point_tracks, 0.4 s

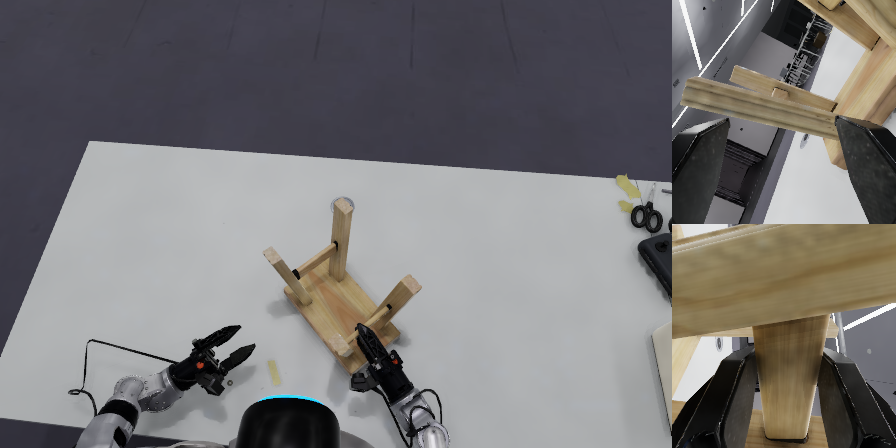R 46 199 937, -54 -79 30, 9 -41 -91, 28. L -172 212 927, 85 -51 11, 34 70 62, 56. Camera 1043, 0 -49 -87
0: (397.7, 387.4, 0.901)
1: (358.8, 333.3, 0.959)
2: (362.2, 327.7, 0.915)
10: (185.4, 374.7, 0.914)
11: (252.0, 350.3, 0.951)
12: (233.1, 327.3, 0.904)

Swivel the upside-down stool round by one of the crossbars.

0: (427.0, 377.2, 0.912)
1: (373.6, 335.9, 0.943)
2: (375.8, 333.2, 0.926)
10: (192.8, 368.5, 0.927)
11: (259.6, 349.5, 0.964)
12: (244.9, 330.3, 0.908)
